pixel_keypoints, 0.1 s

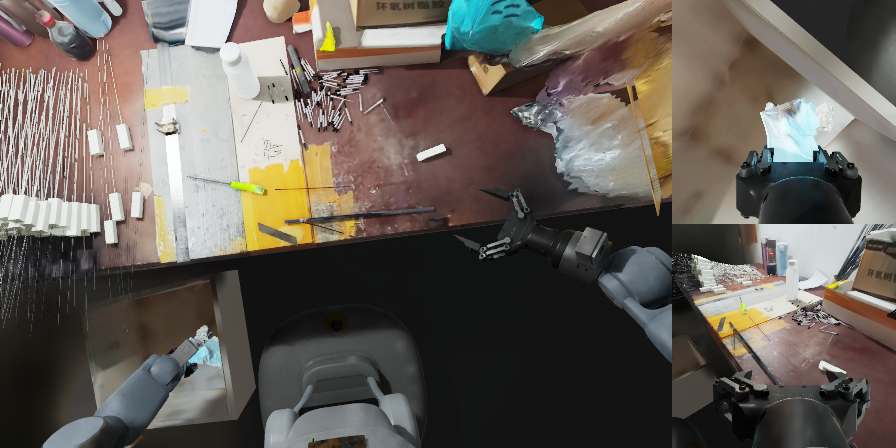R 255 -24 802, -72 -36 59, 50 -86 8, 103. L -468 427 1302, -10 18 98, 73 68 -5, 46. Camera 1646, 1 -10 -100

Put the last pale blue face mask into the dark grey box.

R689517500613524500645440500 L344709520364716519340682517
